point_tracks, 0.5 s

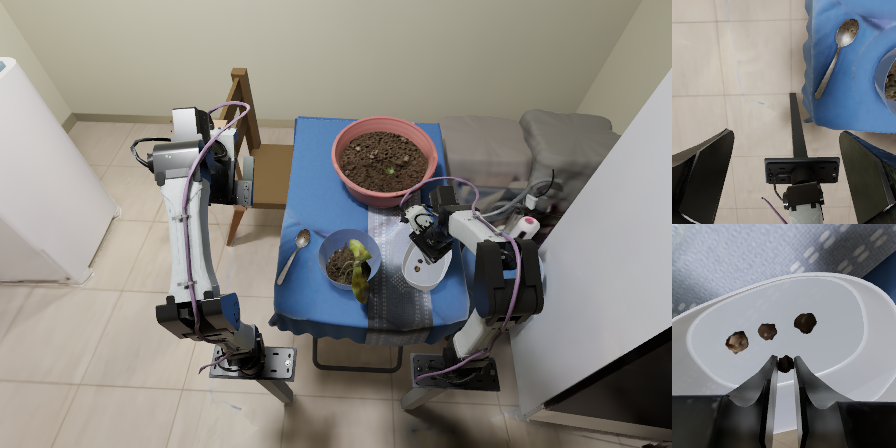R 265 97 1057, -17 35 92, 75 -57 35, 13. L -236 -51 816, 4 4 100, 100 6 -5, 87. Camera 988, 0 -52 -86
0: (448.2, 245.8, 0.946)
1: (425.5, 261.8, 1.051)
2: (433.1, 254.8, 1.062)
10: (207.1, 193.8, 0.696)
11: (252.4, 201.9, 0.814)
12: (204.5, 199.3, 0.819)

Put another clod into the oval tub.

0: (449.7, 243.2, 0.933)
1: (423.8, 261.8, 1.034)
2: (436.9, 249.9, 1.054)
10: (207.1, 193.9, 0.696)
11: (252.5, 202.0, 0.814)
12: (204.5, 199.4, 0.819)
